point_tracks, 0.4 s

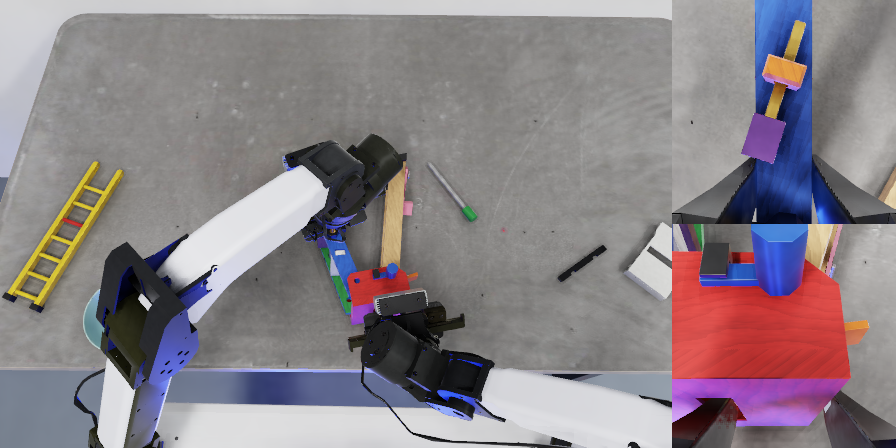R 91 127 790, -12 -35 93, 98 -16 7, 41. L -15 -7 804, -11 15 98, 93 -34 16, 26. Camera 839, 0 -41 -91
0: (415.2, 351.0, 0.679)
1: (375.1, 309.3, 0.788)
2: (413.7, 302.3, 0.792)
10: (334.9, 205.9, 0.686)
11: (339.8, 214.8, 0.807)
12: (312.9, 224.5, 0.800)

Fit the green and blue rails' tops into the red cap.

0: (412.8, 351.1, 0.678)
1: (386.4, 307.5, 0.789)
2: (399.0, 305.3, 0.791)
10: (333.7, 205.9, 0.686)
11: (331.7, 217.4, 0.805)
12: (319.7, 221.8, 0.802)
